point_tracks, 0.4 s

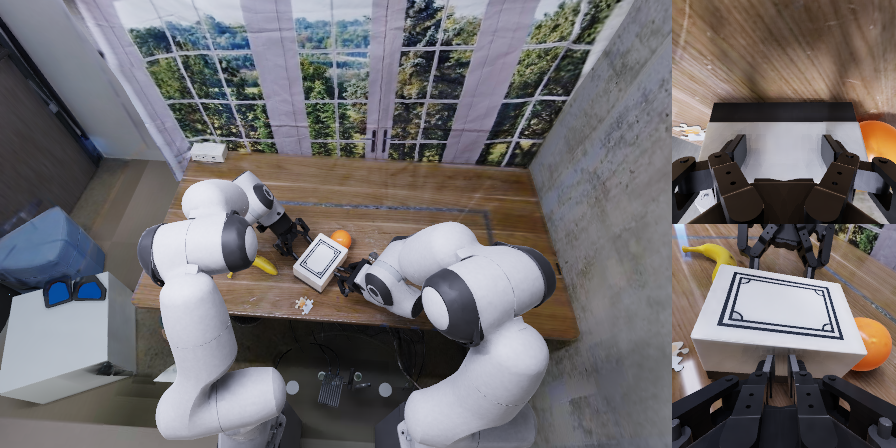R 14 161 1190, -62 -17 76, 56 -77 29, 13. L -114 90 1247, 57 72 40, 55 -69 46, 67. Camera 1156, 1 -55 -83
0: (365.0, 283.2, 1.099)
1: (337.5, 276.7, 1.186)
2: (343.1, 268.6, 1.195)
10: (281.4, 225.1, 1.199)
11: (310.5, 241.0, 1.267)
12: (295.5, 259.1, 1.227)

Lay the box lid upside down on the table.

0: (364.2, 269.4, 1.034)
1: (335.2, 263.6, 1.121)
2: (341.0, 255.0, 1.130)
10: (281.6, 212.5, 1.123)
11: (312.4, 230.4, 1.190)
12: (296.4, 249.2, 1.150)
